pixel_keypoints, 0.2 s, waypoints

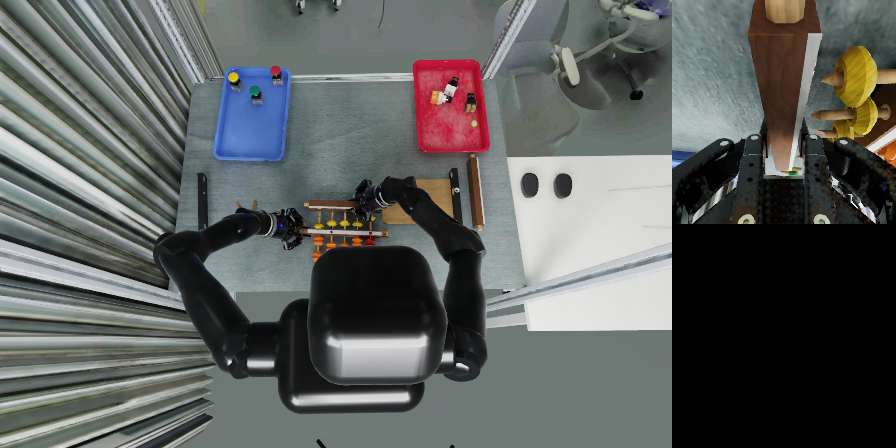R 53 -61 1279, -54 16 82, -3 98 -21, 27. L -96 26 1276, 64 14 76, 6 -99 13, 21. Camera 1247, -2 -30 -96

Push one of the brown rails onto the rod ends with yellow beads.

R539464502516470500516479504 L444505500471508499471516501
